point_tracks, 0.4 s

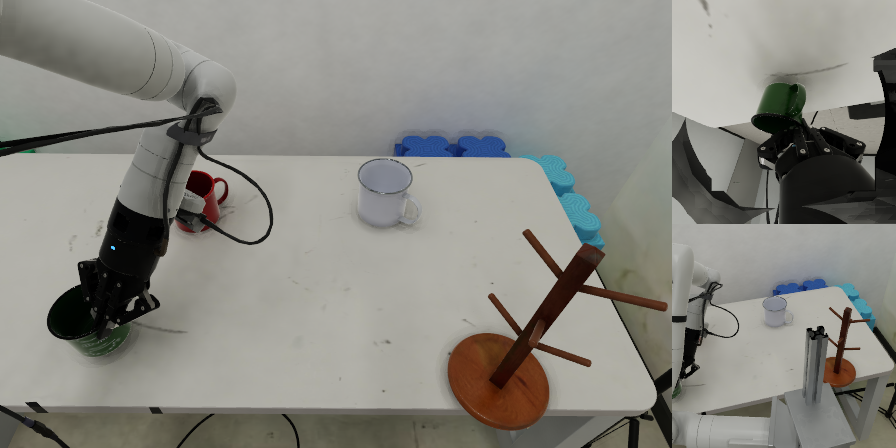R -339 151 615, -44 86 25, 85 49 -20, 9. Camera 637, 1 -69 -73
0: (128.8, 258.4, 0.585)
1: (94.8, 322.7, 0.618)
2: (109.7, 333.6, 0.612)

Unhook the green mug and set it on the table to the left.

0: (130.6, 266.8, 0.602)
1: (97.7, 330.3, 0.632)
2: (107.6, 337.7, 0.628)
